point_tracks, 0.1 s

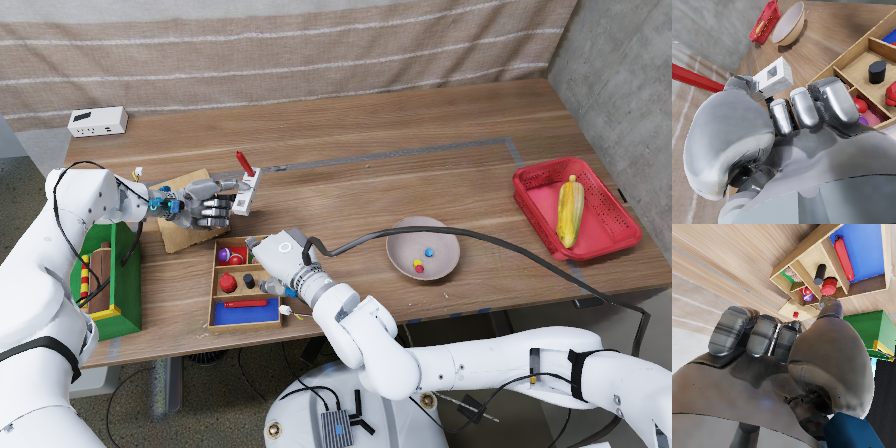R -143 85 781, -29 25 92, 28 95 -17, 49, tips -54 -133 235, -52 -194 236, -20 -142 134, 1 -143 131, 21 -149 124. L -185 -71 870, 100 -8 -5, 8 48 87, 19, tips -63 151 217, -63 179 218, -32 149 122, -11 150 120, 9 156 113. Camera 850, 0 -54 -84
0: (270.4, 257.3, 0.671)
1: (257.2, 251.0, 0.787)
2: (266.0, 285.8, 0.775)
3: (-0.054, -0.133, 0.235)
4: (-0.052, -0.194, 0.236)
5: (-0.020, -0.142, 0.134)
6: (0.001, -0.143, 0.131)
7: (0.021, -0.149, 0.124)
10: (194.4, 195.5, 0.876)
11: (251.7, 195.9, 0.887)
12: (246.8, 185.9, 0.852)
13: (-0.063, 0.151, 0.217)
14: (-0.063, 0.179, 0.218)
15: (-0.032, 0.149, 0.122)
16: (-0.011, 0.150, 0.120)
17: (0.009, 0.156, 0.113)

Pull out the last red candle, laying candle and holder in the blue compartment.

0: (279.3, 244.7, 0.659)
1: (265.7, 238.1, 0.777)
2: (275.3, 273.6, 0.767)
10: (202.8, 190.2, 0.873)
11: (259.3, 192.6, 0.879)
12: (257.6, 187.4, 0.862)
17: (0.009, 0.157, 0.113)
